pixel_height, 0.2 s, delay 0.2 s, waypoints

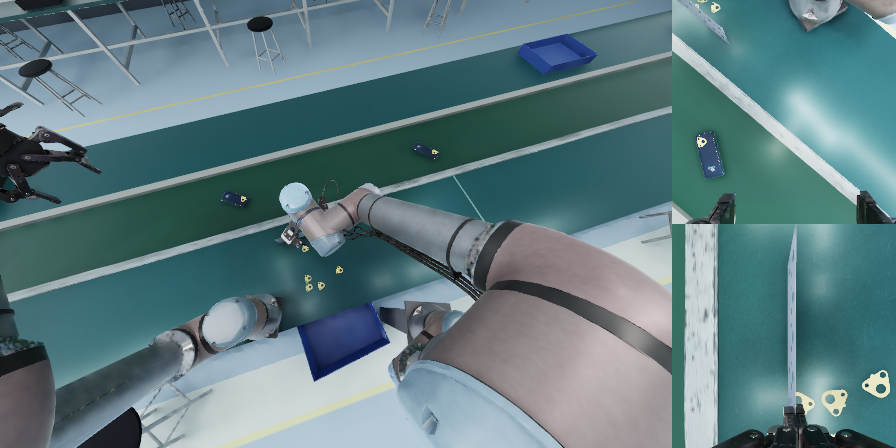R -122 700 271, -3 99 11, 29 11 -95, 2. L -595 340 244, 0 100 0, -55 0 -84, 88. Camera 778, -3 92 39, 100 3 0

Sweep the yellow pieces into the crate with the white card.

R314238079499501500498 L079186438499500500500
